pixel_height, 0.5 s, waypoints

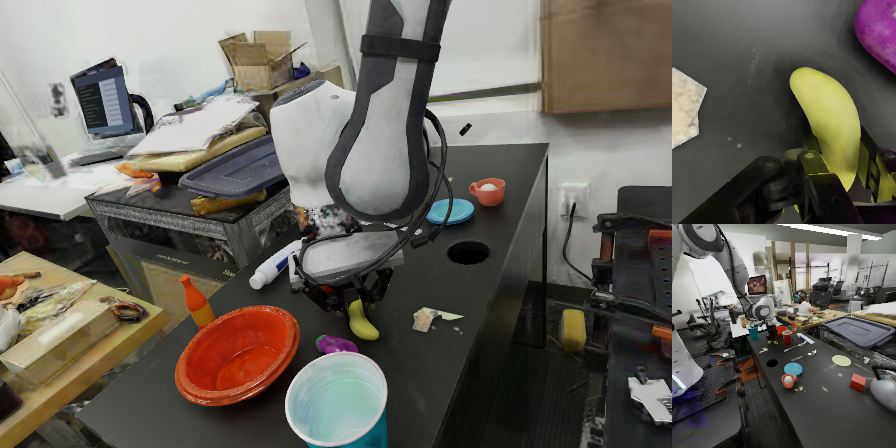R -64 417 473, 0 100 0, -100 0 -6, 26. Camera 433, -11 47 88, 97 23 0

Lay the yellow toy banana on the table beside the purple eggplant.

R359316018500500500474
